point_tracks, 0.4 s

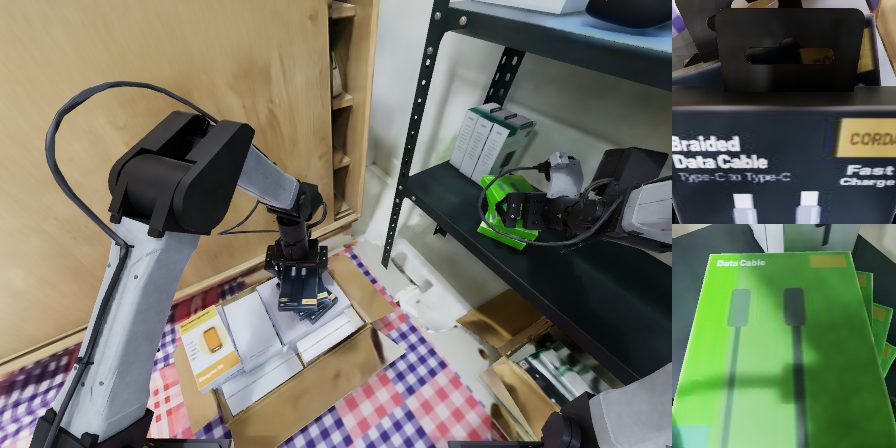R 393 -36 572, 0 -17 98, 100 0 0, 98. L -92 121 688, 0 71 70, 100 -2 2, 98. Camera 863, 0 -70 -72
0: (573.0, 215.1, 0.454)
1: (495.8, 206.9, 0.572)
2: (552.2, 207.1, 0.572)
10: (294.3, 240.2, 0.604)
11: (323.0, 271.5, 0.689)
12: (276.0, 272.6, 0.687)

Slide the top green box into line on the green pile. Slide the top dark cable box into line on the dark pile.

0: (572.7, 215.8, 0.454)
1: (501.6, 207.5, 0.572)
2: (546.0, 207.7, 0.572)
10: (294.5, 239.6, 0.604)
11: (318.1, 270.9, 0.690)
12: (281.5, 271.8, 0.689)
